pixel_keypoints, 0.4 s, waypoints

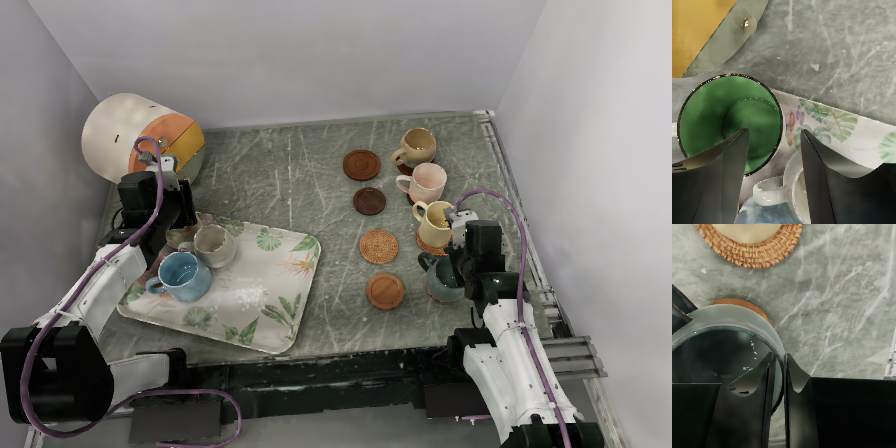R 295 99 882, 12 -18 98, 94 -28 -17, 6. L -357 -40 902, -6 -44 90, 100 -5 5, 41. Camera 909, -2 -50 -87

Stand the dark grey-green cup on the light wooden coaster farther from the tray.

R640593509624568507633565508 L334508515362472513338474513
